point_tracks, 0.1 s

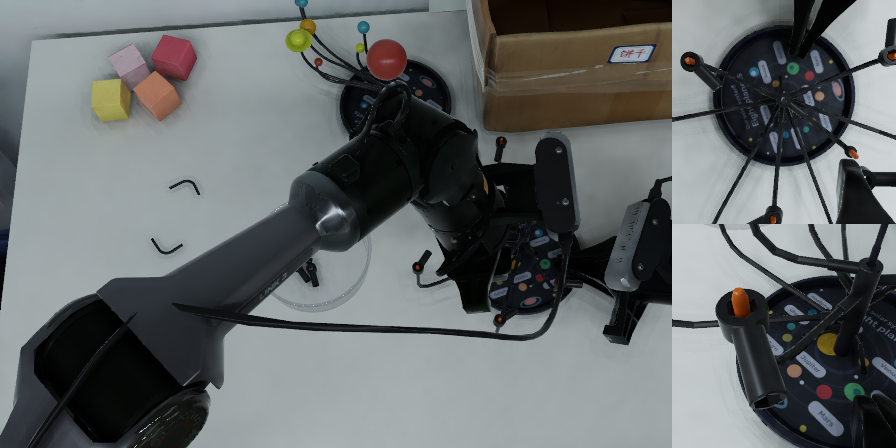R 235 41 909, -73 -5 68, 38 -86 34, 0. L 141 30 810, 37 38 85, -1 91 -41, 24. Camera 884, -11 -40 -91
0: (687.2, 275.9, 0.827)
1: (566.0, 273.6, 0.906)
2: (571.8, 256.3, 0.913)
10: (458.4, 203.5, 0.708)
11: (494.2, 280.2, 0.801)
12: (491.2, 234.7, 0.819)

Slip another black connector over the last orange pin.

0: (687.5, 279.2, 0.829)
1: (567.5, 278.4, 0.909)
2: (573.2, 261.2, 0.916)
10: (464.7, 203.9, 0.708)
11: (498.8, 268.6, 0.805)
12: (497.5, 247.9, 0.813)
